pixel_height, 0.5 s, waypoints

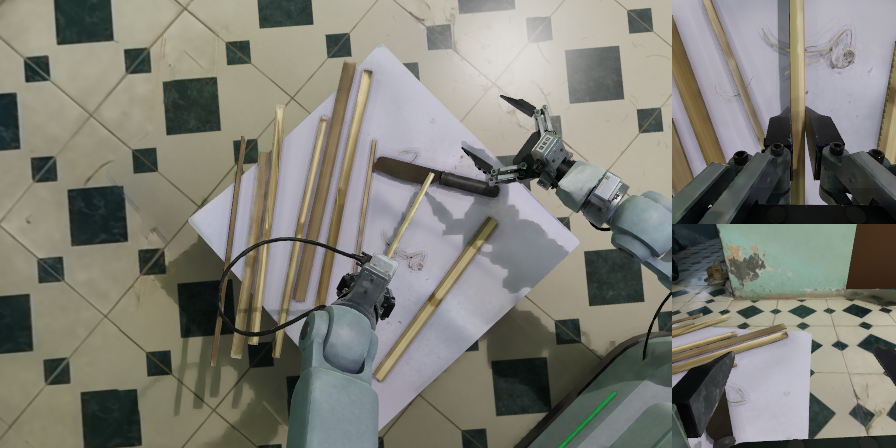R 231 1266 211, -77 28 58, 60 -1 80, 101. L 72 1353 -37, 22 94 26, 88 -7 -47, 10. Camera 1407, 0 100 4, 100 0 0

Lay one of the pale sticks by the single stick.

L456288049464513443490
